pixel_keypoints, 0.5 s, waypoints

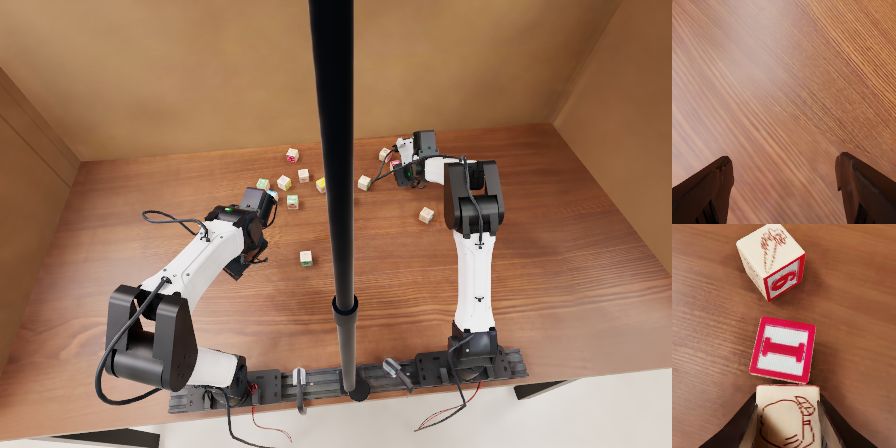R 203 -157 1155, -20 -7 98, 94 -31 17, 29. L -229 85 876, -32 30 90, 57 -69 43, 59. Camera 901, -3 -55 -83

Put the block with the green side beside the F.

R578408460557417465567411463 L409535500416533502391574498
